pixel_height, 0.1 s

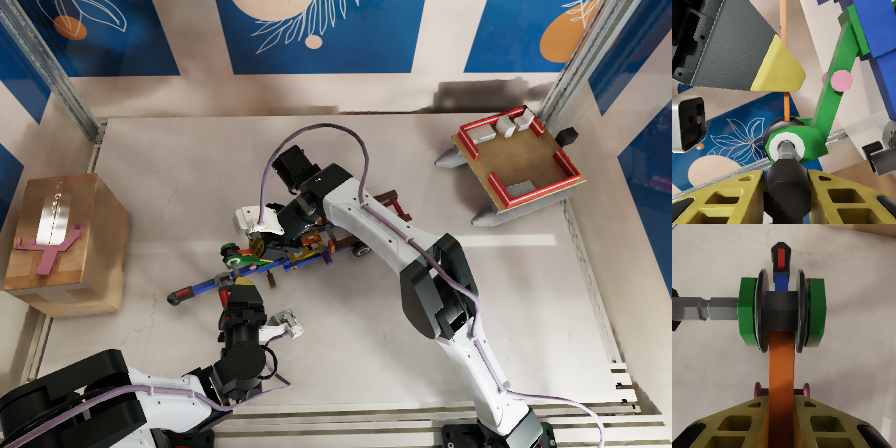R -151 799 375, -71 63 -29, -38 0 92, 10. L -170 778 297, -15 9 99, -36 92 -13, 20. Camera 905, 0 88 48, 100 0 0

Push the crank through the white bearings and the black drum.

R256252104500500500490 L240282127500500500480
